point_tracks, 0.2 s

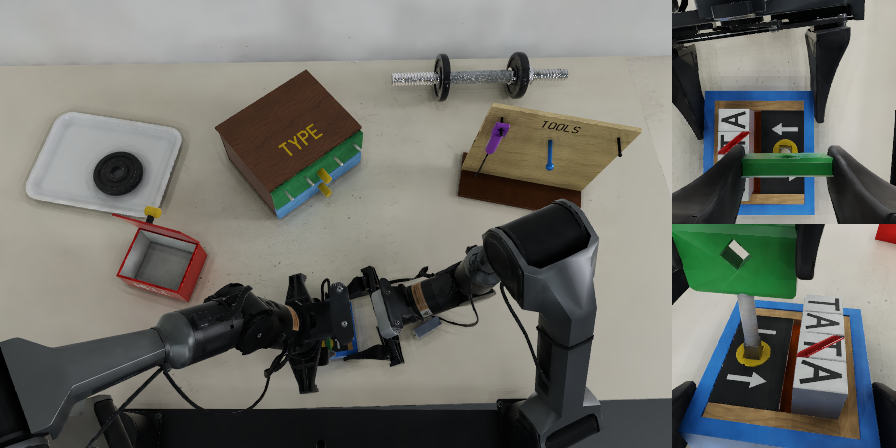R 14 176 840, -86 39 32, -26 -89 37, 91. L -17 173 766, 40 30 87, 13 92 -37, 46. Camera 865, 1 -38 -92
0: (409.7, 304.5, 0.802)
1: (353.7, 361.4, 0.819)
2: (336.0, 297.3, 0.861)
10: (286.6, 327.9, 0.662)
11: (327.2, 359.0, 0.754)
12: (322.1, 315.8, 0.778)

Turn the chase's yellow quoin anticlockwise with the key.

0: (411.7, 304.4, 0.809)
1: (356.7, 356.2, 0.836)
2: (341.4, 301.4, 0.872)
10: (287.7, 328.4, 0.664)
11: (327.1, 355.9, 0.758)
12: (322.9, 319.7, 0.779)
